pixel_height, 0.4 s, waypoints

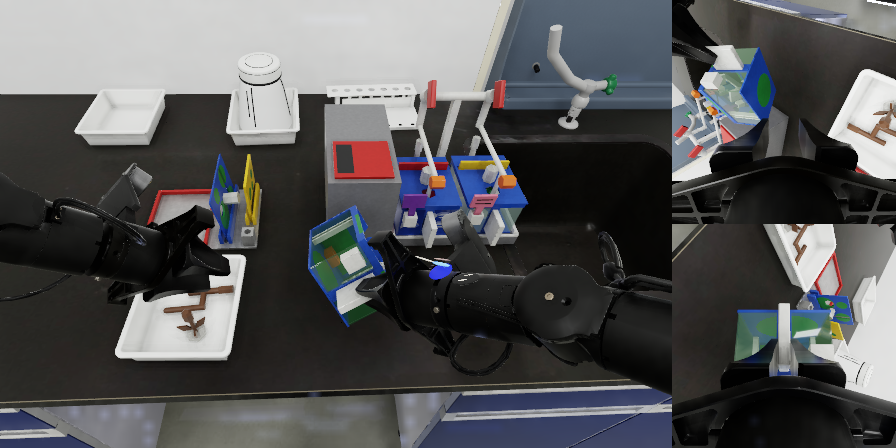R 53 411 250, -60 64 47, -52 -77 38, 10. L -137 384 256, 62 74 27, -73 67 -15, 31. Camera 604, 2 75 66, 100 -3 0

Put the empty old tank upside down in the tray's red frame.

R343260274435522549490 L241246286451446458501
